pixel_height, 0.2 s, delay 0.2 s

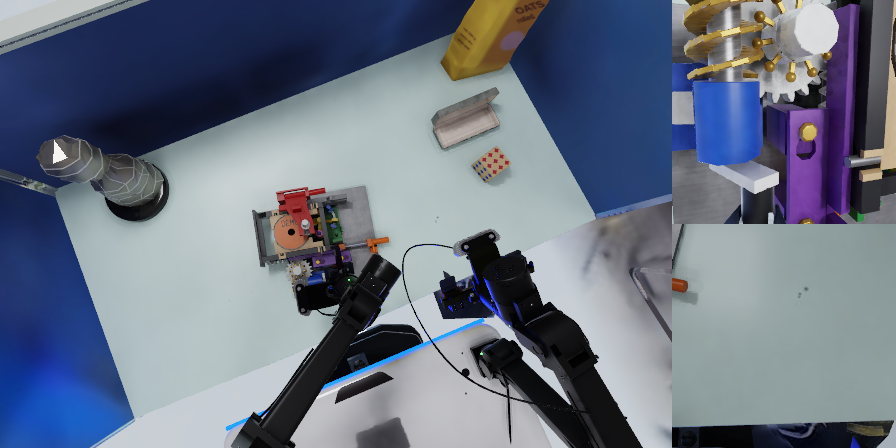R 253 772 34, -16 88 44, 94 0 35, 86. L -5 884 21, -30 91 30, -17 -36 92, 12. Camera 968, 0 99 15, 100 0 0

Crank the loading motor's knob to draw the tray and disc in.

R467267196500500500501 L334279088502500501488
